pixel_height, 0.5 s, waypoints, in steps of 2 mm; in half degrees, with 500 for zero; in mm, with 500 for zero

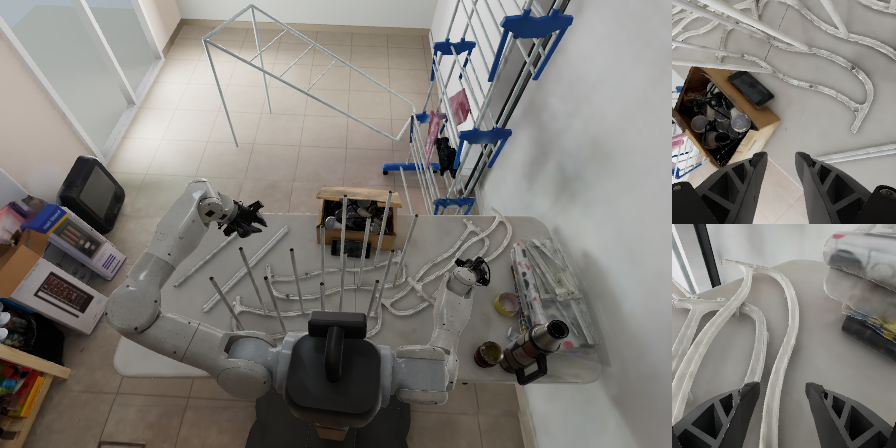R 590 1304 679, 59 55 59, 70 0 -71, 36. L -229 972 646, 42 88 22, -76 48 -43, 21. Camera 1379, 1 83 56, 100 -1 0

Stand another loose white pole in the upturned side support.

R477267038500500500500 L245247150467457459501
